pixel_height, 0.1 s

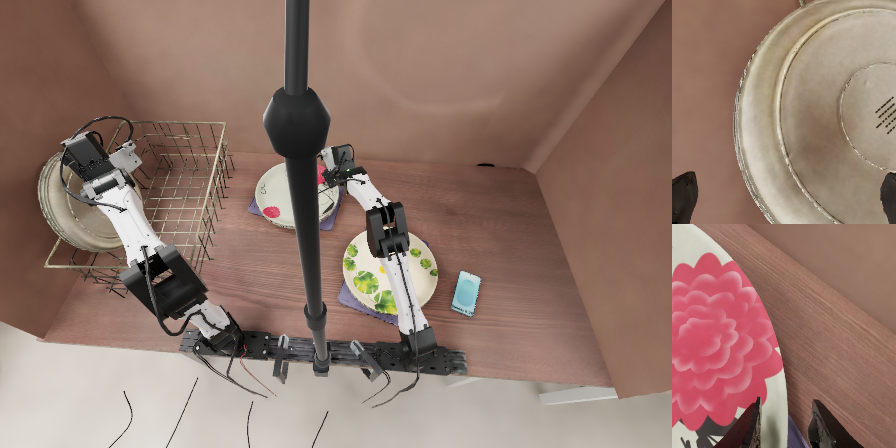R 5 897 809, -26 68 69, 84 -20 51, 20. L -598 612 541, -72 46 52, 37 89 -27, 90. Camera 964, 2 84 54, 100 -2 0

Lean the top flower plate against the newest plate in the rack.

R332177048496500498499 L120170350497532499501
